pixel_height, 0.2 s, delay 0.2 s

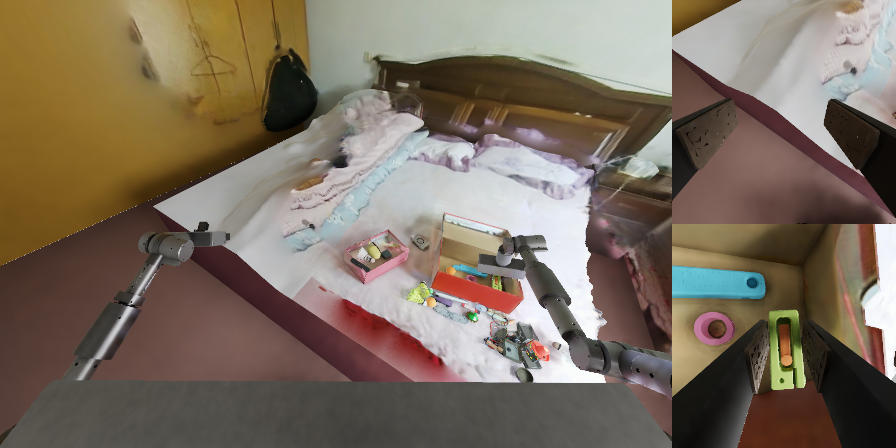R 679 814 548, 41 89 18, 84 -29 -45, 28. L -440 611 583, 0 69 72, 100 -2 1, 78. Base. Camera 918, 0 68 73, 100 -1 0

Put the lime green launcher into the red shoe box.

R489284052500498501494 L216237306500500500500 B500500500
